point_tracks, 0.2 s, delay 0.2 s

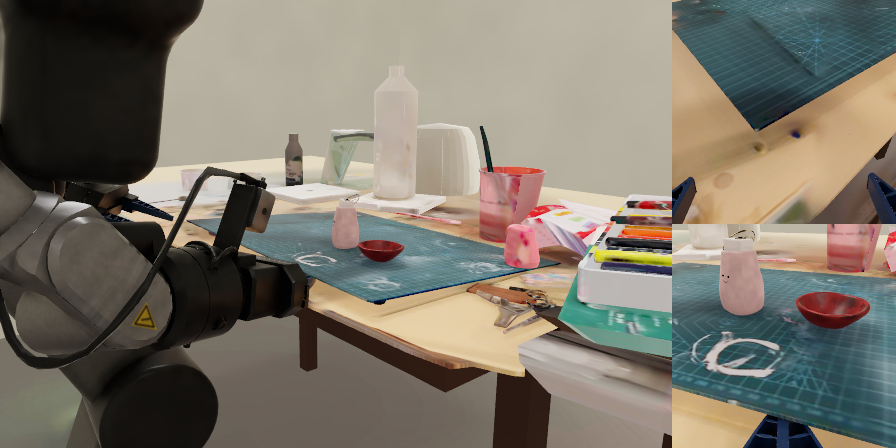R -34 67 686, 55 -2 83, 83 12 -54, 0. L -300 -1 962, 94 33 3, -4 22 -98, 94. Camera 222, 0 -98 -22
0: (237.0, 292.9, 0.586)
1: (300.4, 279.1, 0.691)
2: (313.9, 282.0, 0.680)
10: (86.9, 199.7, 0.958)
11: (143.5, 231.2, 0.906)
12: (167.1, 216.5, 1.017)

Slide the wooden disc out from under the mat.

0: (237.8, 277.3, 0.583)
1: (301.1, 266.1, 0.689)
2: (314.8, 268.8, 0.678)
10: (87.0, 199.7, 0.958)
11: (143.7, 231.1, 0.907)
12: (167.1, 216.5, 1.017)
